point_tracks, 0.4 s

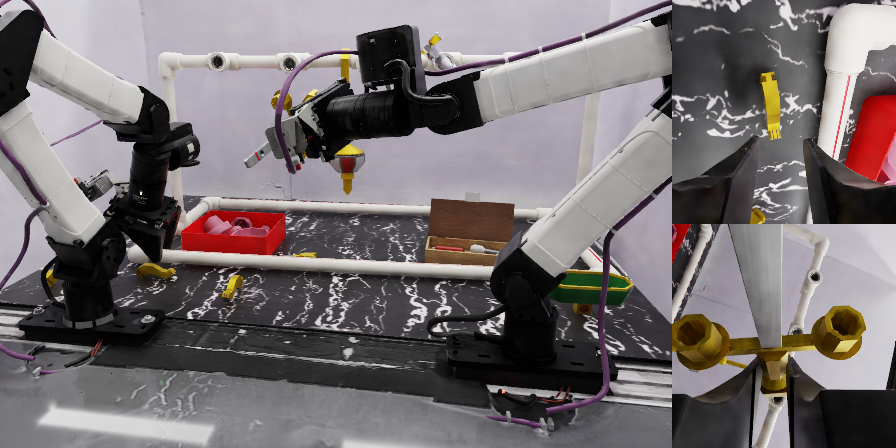R -42 -165 750, -76 -6 65, -31 -85 -43, 21. L -321 44 902, -33 78 53, 10 -53 84, 38. Camera 383, 0 -95 -31
0: (372.6, 106.8, 0.672)
1: (312.7, 126.7, 0.759)
2: (303.8, 101.2, 0.741)
10: (167.8, 194.3, 0.839)
11: (164.3, 239.5, 0.927)
12: (151.3, 257.9, 0.878)

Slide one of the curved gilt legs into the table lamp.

0: (371.8, 102.8, 0.670)
1: (309.0, 115.2, 0.752)
2: (304.1, 98.6, 0.741)
10: (167.5, 194.5, 0.838)
11: (163.9, 240.3, 0.925)
12: (151.1, 258.3, 0.876)
